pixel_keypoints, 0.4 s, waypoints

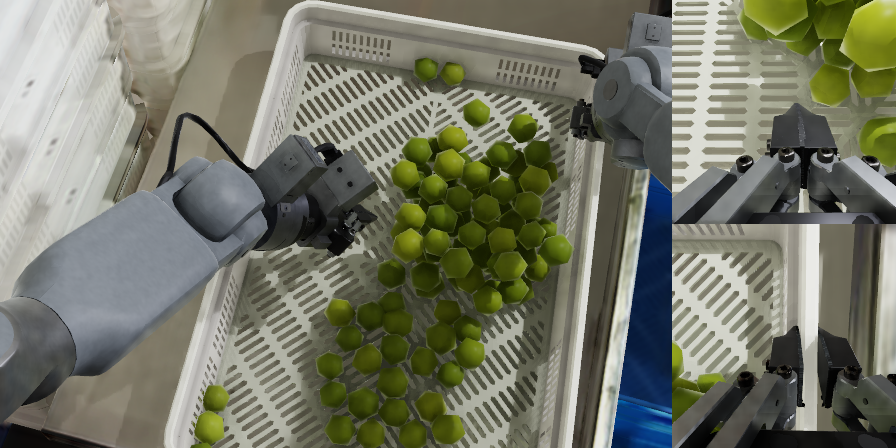R 310 -105 1199, 9 3 100, 98 18 -10, 11. L 42 -6 1178, 55 2 84, 54 75 -37, 0. Camera 1101, 0 -44 -90

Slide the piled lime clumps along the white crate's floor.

R779349500752366500768370500 L500488516560502515550482515
